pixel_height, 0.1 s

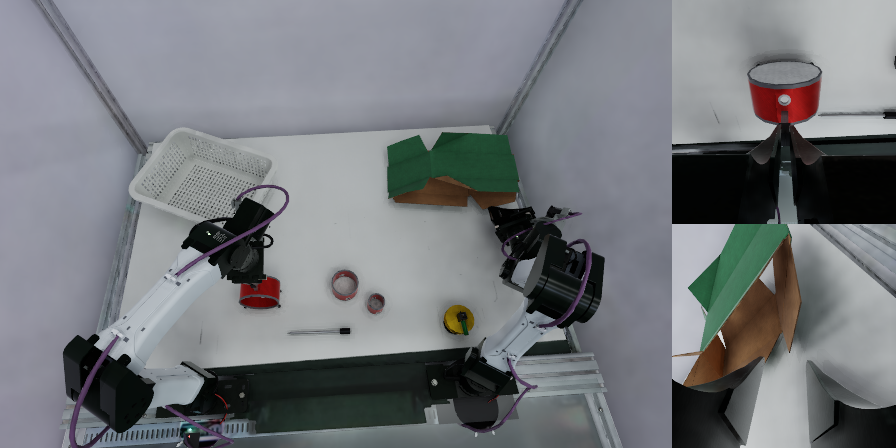R 444 902 523, 9 26 96, 61 74 -26, 45. L -186 809 302, -1 95 30, 100 0 2, 12. Camera 959, 0 88 48, 100 0 0

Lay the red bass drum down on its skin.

R498214057500500500501 L244275159504467499488
